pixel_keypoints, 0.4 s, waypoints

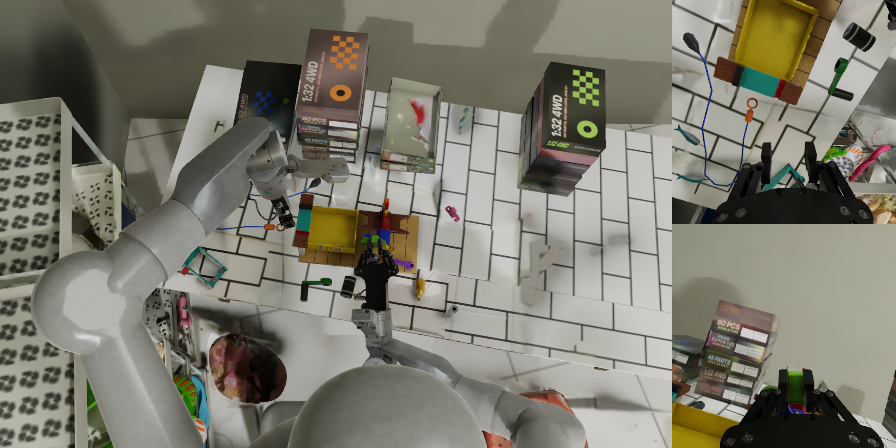R 82 43 1149, -4 -100 -6, 96 -2 -29, 13. L -97 -21 1116, 11 35 93, 26 89 -37, 30. Camera 1236, 2 -38 -93

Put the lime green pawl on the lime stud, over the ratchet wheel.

R539617501535531498545532503 L440448500455499501449470499
